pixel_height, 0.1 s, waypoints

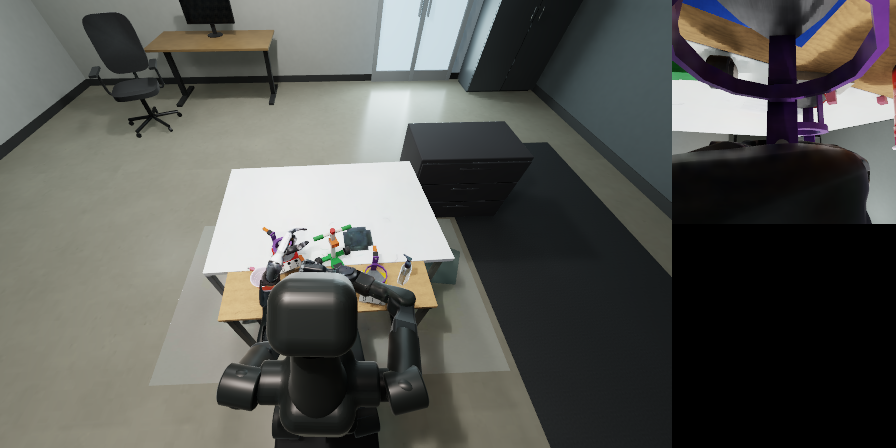R -140 1027 601, -42 58 70, -85 0 -52, 20, tips -54 94 165, -58 134 178, -50 91 113, -69 94 108, -86 95 101. L -127 900 657, 93 21 29, -16 -48 86, 45, tips -5 113 152, -4 179 160, 16 107 102, 27 112 103, 43 113 105. Camera 1141, 0 78 63, 100 0 0

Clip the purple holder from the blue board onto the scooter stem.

R304260141500500500480 L306237241501500501505t500501500i500499500
